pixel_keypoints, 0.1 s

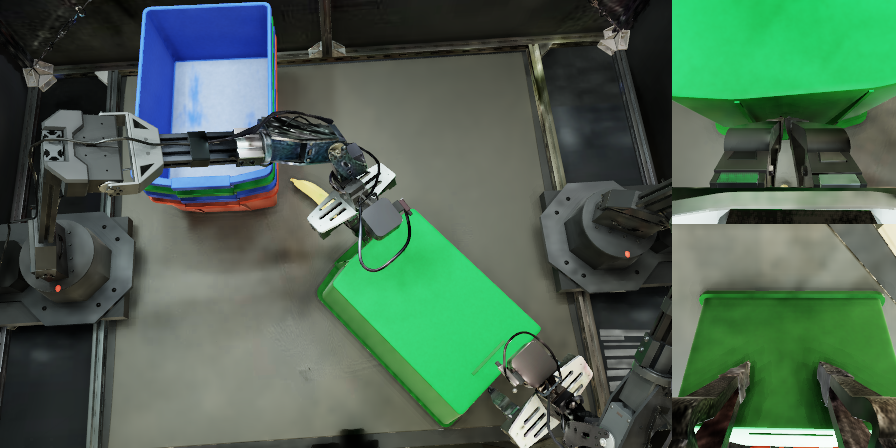R 265 239 925, -37 -15 92, -73 66 -18, 54. L 52 18 1007, 29 63 72, -78 59 -20, 0. Camera 1061, -1 -31 -95

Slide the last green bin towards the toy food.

R690772507664692504628726510 L530431482542514478552506477
